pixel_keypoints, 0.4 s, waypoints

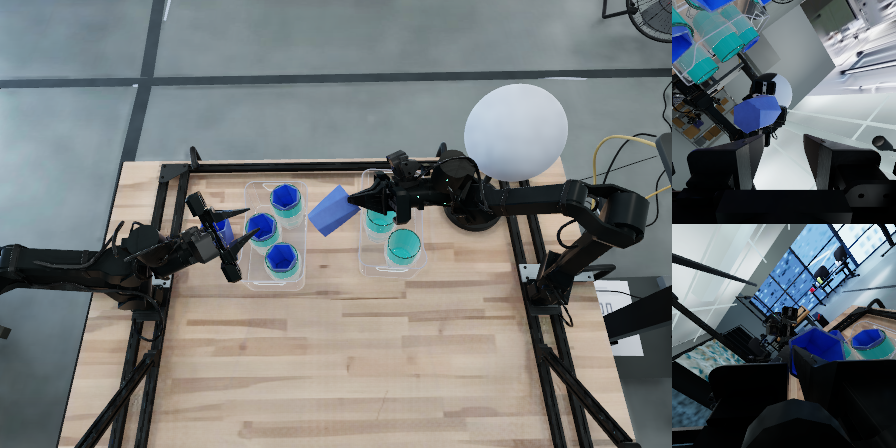R 33 -47 832, -99 10 -11, -14 -31 94, 3. L -171 -6 851, 89 -44 15, -40 -89 -23, 40. Camera 1018, -1 -43 -90

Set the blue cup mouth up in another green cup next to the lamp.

R588438474529465531529459522 L334512517387469568395500551
